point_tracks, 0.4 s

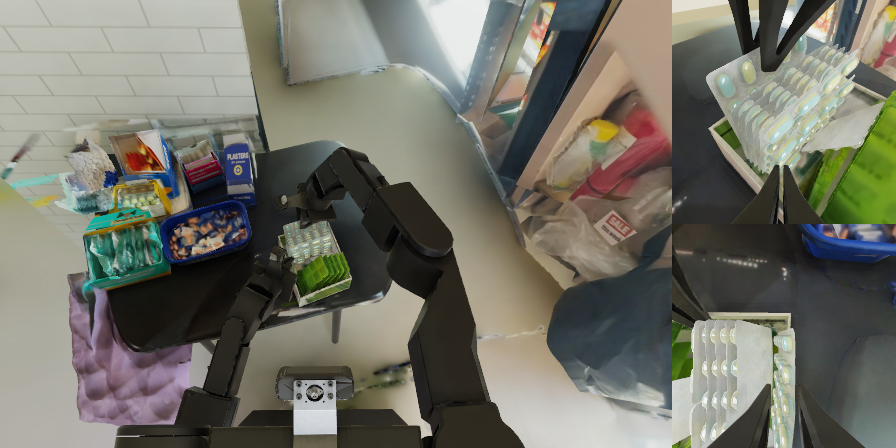R -80 -5 1174, -42 54 73, -34 -84 42, 19. L -108 89 1166, 41 -49 77, 88 42 -20, 2. Camera 1155, 2 -45 -89
0: (322.9, 192.7, 1.086)
1: (305.4, 228.7, 1.166)
2: (300.3, 215.1, 1.182)
10: (264.4, 291.4, 1.073)
11: (294.6, 263.7, 1.164)
12: (286.4, 259.5, 1.168)

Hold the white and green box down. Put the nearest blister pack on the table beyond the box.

0: (323.6, 193.4, 1.085)
1: (305.6, 228.4, 1.166)
2: (301.3, 216.8, 1.179)
10: (264.0, 292.1, 1.075)
11: (294.3, 265.2, 1.167)
12: (286.1, 261.0, 1.172)
